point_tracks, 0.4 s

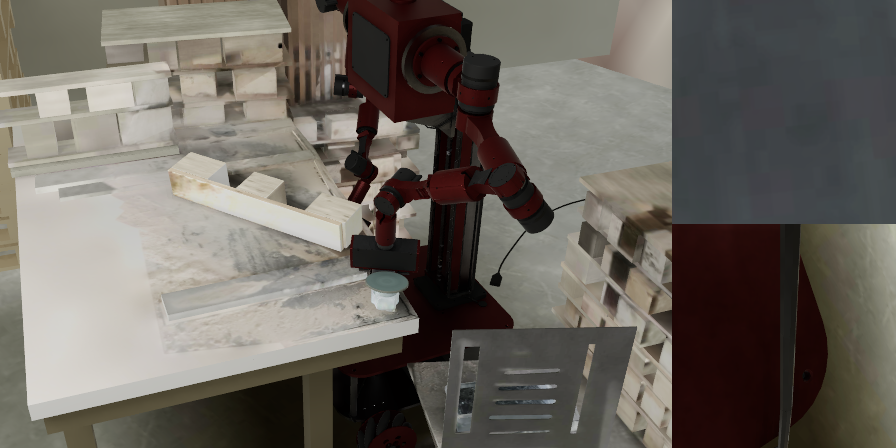R -27 84 2737, -48 88 1, -85 -46 -26, 92. L 118 139 2043, 3 64 77, 99 8 -10, 62. Camera 1270, 0 -84 -54
0: (345.5, 217.4, 2.736)
1: (342.2, 257.3, 2.751)
2: (313.2, 241.7, 2.723)
10: (385.0, 250.8, 1.951)
11: (400.9, 282.5, 2.039)
12: (367.4, 279.7, 2.047)

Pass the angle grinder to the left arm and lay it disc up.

0: (345.0, 218.8, 2.737)
1: (337.8, 256.5, 2.748)
2: (316.8, 245.2, 2.728)
10: (384.9, 249.9, 1.951)
11: (391.6, 280.4, 2.042)
12: (375.9, 279.1, 2.046)
